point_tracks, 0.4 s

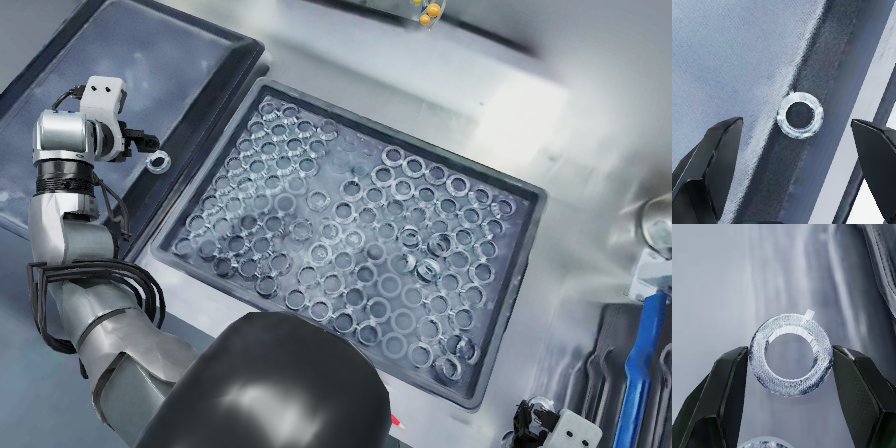R 307 290 638, 35 -34 87, 86 49 -16, 43. L -336 -136 708, 5 -15 99, 99 10 -4, 63. Camera 710, 0 -33 -94
0: (545.5, 485.2, 0.534)
1: (520.1, 403.9, 0.643)
2: (559.0, 427.5, 0.633)
10: (91.3, 139.3, 0.590)
11: (160.2, 145.1, 0.707)
12: (111.7, 140.6, 0.710)

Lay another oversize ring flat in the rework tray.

0: (558.9, 476.9, 0.500)
1: (527.2, 390.6, 0.605)
2: (554.2, 406.3, 0.605)
10: (97.2, 141.9, 0.579)
11: (180.7, 145.7, 0.680)
12: (137.0, 137.3, 0.703)
